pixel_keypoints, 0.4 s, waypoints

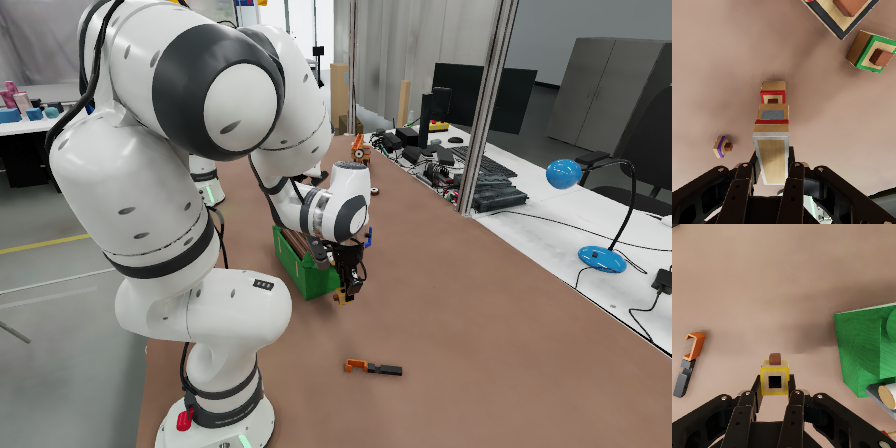R 29 176 870, 0 85 53, -33 -50 80, 32. L -196 -127 1371, -46 63 63, -41 48 -78, 32. Camera 716, 0 -85 -53

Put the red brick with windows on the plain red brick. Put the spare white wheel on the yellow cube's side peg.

R512546500513605515510597486 L465424502452457512455453494
